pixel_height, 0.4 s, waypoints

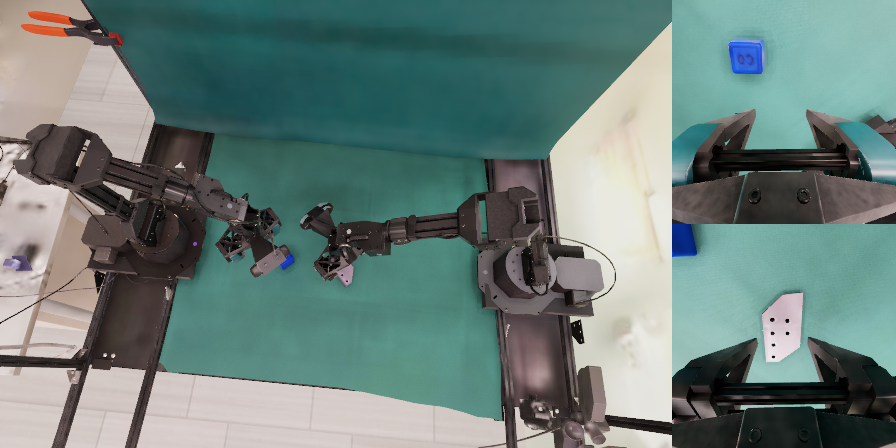R 32 984 285, -1 100 1, 76 0 65, 60. L -187 926 314, -1 100 0, -78 -1 -62, 60. Camera 1026, 2 93 37, 100 -2 0

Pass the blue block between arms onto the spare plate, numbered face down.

R365259101501500528502 L278250091500503500501
